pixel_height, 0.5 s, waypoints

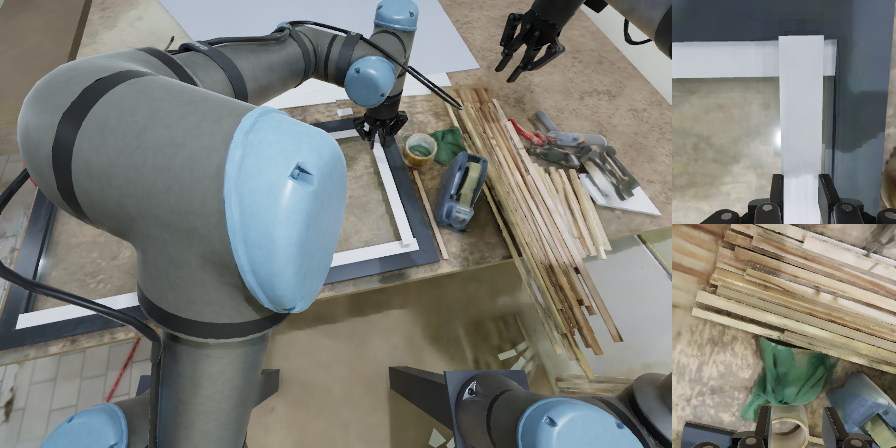R 392 429 577, -15 99 -8, 43 0 -90, 37. L 115 593 511, 3 100 -3, 98 -3 20, 26. Camera 650, 1 91 41, 100 -1 0

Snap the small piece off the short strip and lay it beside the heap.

R507071221500500500500 L381150032500500500475
